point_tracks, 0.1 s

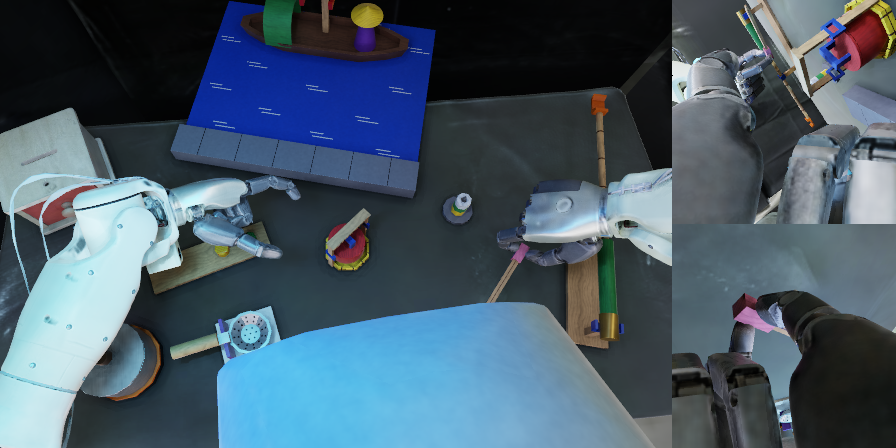R 289 44 735, -6 44 90, 80 56 -22, 10, tips -37 -87 193, -36 -103 193, -20 -77 98, -1 -80 91, 17 -86 81. L -86 8 701, 76 52 40, 19 -76 62, 93, tips -63 48 198, -64 156 196, -20 75 101, 1 78 94, 18 84 83. Camera 791, 0 -36 -93
0: (558.9, 217.7, 0.627)
1: (513.1, 246.8, 0.738)
2: (530.3, 257.9, 0.731)
3: (-0.037, -0.087, 0.193)
4: (-0.036, -0.103, 0.193)
5: (-0.020, -0.077, 0.098)
6: (-0.001, -0.080, 0.091)
7: (0.017, -0.086, 0.081)
10: (208.1, 184.9, 0.653)
11: (287.7, 201.3, 0.736)
12: (267.3, 259.9, 0.666)
13: (-0.063, 0.048, 0.198)
14: (-0.064, 0.156, 0.196)
15: (-0.020, 0.075, 0.101)
16: (0.001, 0.078, 0.094)
17: (0.018, 0.084, 0.083)

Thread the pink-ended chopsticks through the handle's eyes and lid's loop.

0: (566.7, 211.1, 0.606)
1: (521.2, 243.8, 0.716)
2: (532.9, 251.4, 0.712)
10: (208.3, 184.9, 0.653)
11: (288.0, 201.0, 0.736)
12: (267.3, 260.5, 0.665)
13: (-0.062, 0.048, 0.198)
